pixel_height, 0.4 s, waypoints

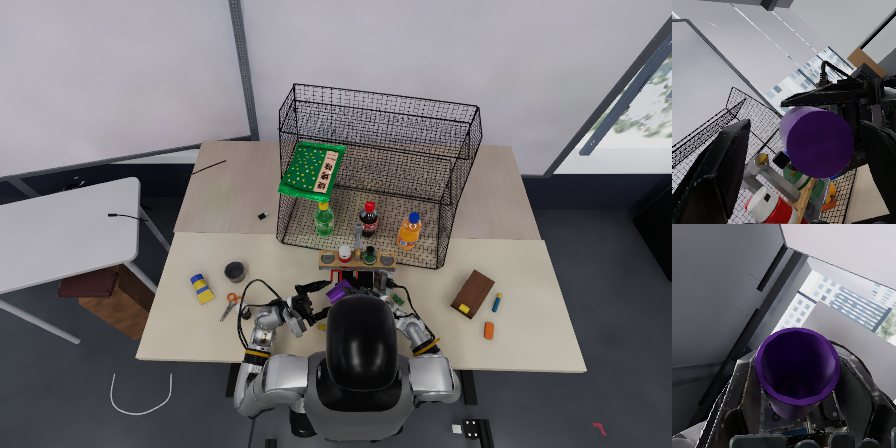R 11 817 360, -79 -57 22, -38 74 56, 39. L -13 816 340, 92 -33 20, 38 75 -55, 63. Camera 1027, 0 83 55, 100 1 0

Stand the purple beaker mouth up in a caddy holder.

R370288242539489461461 L314302195500500500502
